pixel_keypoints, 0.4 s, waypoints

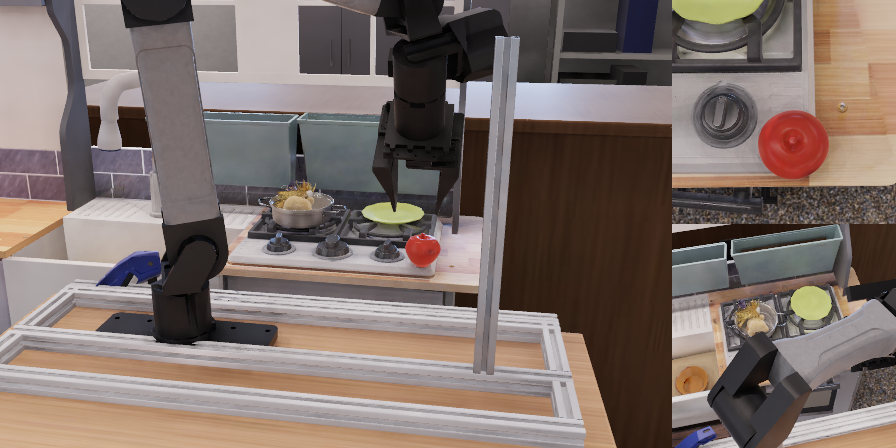R 96 -24 874, 9 64 77, 98 8 -17, 48. Camera 379, 0 -94 -33

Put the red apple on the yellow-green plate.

R583355499553461500614466500
